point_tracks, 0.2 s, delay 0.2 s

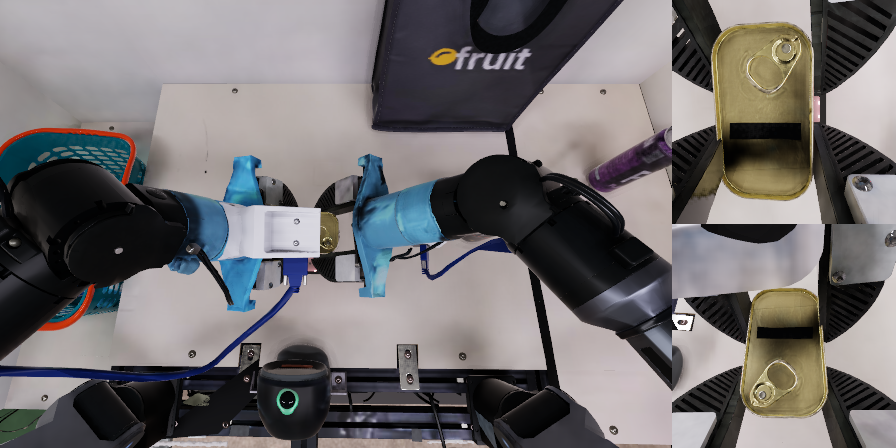R -19 16 422, -63 14 76, 1 -98 19, 53. L -67 13 415, 36 6 93, -4 100 -5, 55. Camera 731, -1 -28 -96
0: (388.5, 222.8, 0.330)
1: (322.2, 261.7, 0.415)
2: (323.0, 209.8, 0.428)
10: (226.3, 229.4, 0.304)
11: (285.9, 261.1, 0.413)
12: (288.5, 206.5, 0.417)

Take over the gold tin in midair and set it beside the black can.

0: (388.6, 222.5, 0.330)
1: (322.6, 246.8, 0.419)
2: (322.9, 223.6, 0.425)
10: (226.5, 229.0, 0.304)
11: (286.0, 267.7, 0.413)
12: (288.6, 198.6, 0.418)
